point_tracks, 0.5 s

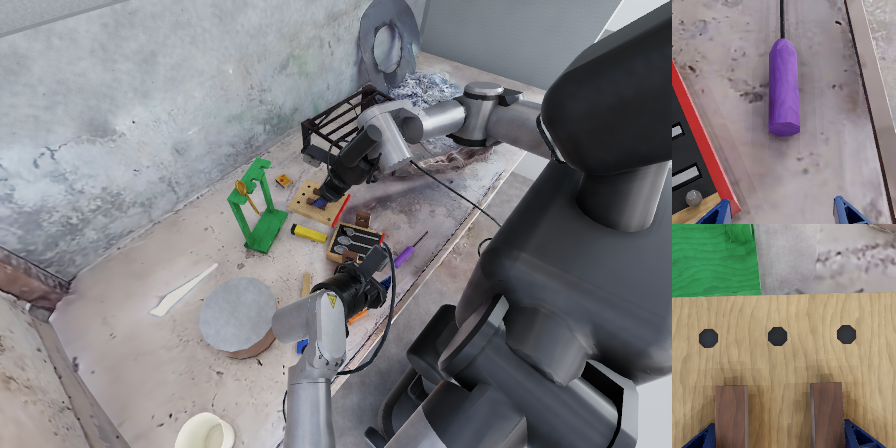R -43 -74 814, -50 31 81, 41 -74 54, 52. L 107 123 731, 56 -13 82, 71 58 -40, 44. Camera 750, 0 -57 -82
0: (343.0, 177.9, 0.717)
1: (314.4, 206.3, 0.795)
2: (325.9, 188.2, 0.833)
10: (354.4, 288.9, 0.634)
11: (389.5, 282.2, 0.719)
12: (369.5, 265.7, 0.744)

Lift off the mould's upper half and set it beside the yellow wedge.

0: (334.5, 169.2, 0.785)
1: (314.3, 190.5, 0.879)
2: (319.7, 183.9, 0.894)
10: (354.4, 288.9, 0.633)
11: (389.6, 282.3, 0.719)
12: (369.4, 265.5, 0.744)
